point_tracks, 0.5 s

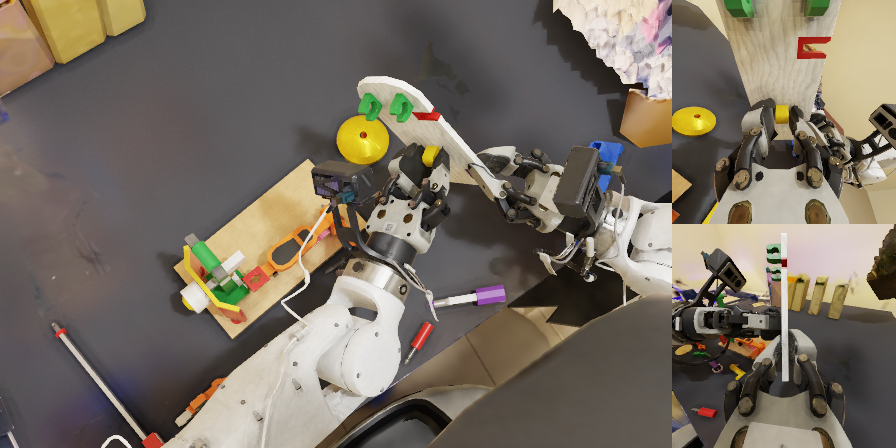R 165 -71 857, -90 -43 3, 42 -87 24, 8. L 113 -77 857, 41 -88 25, 70 13 -70, 17. Camera 1001, 0 -27 -96
0: (570.1, 207.5, 0.854)
1: (472.2, 174.2, 0.854)
2: (481.2, 153.5, 0.860)
10: (392.1, 249.2, 0.827)
11: (445.3, 159.8, 0.844)
12: (420.1, 157.6, 0.870)

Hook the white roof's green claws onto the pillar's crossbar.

0: (569.6, 206.2, 0.854)
1: (473.1, 169.7, 0.854)
2: (479.5, 155.2, 0.859)
10: (392.5, 249.3, 0.827)
11: (450.0, 160.2, 0.839)
12: (416.8, 157.2, 0.873)
